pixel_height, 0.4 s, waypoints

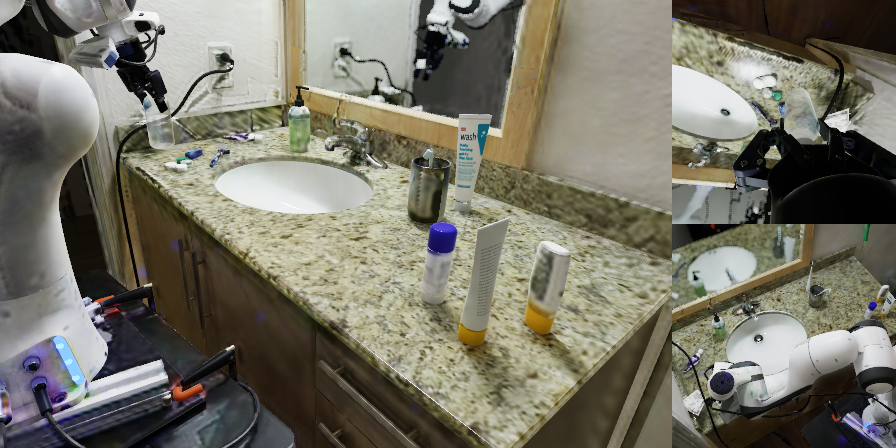R -443 235 1147, 22 93 29, -81 1 59, 61. Camera 377, 1 43 90, 100 -2 0

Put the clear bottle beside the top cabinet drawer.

R190113151499505500461
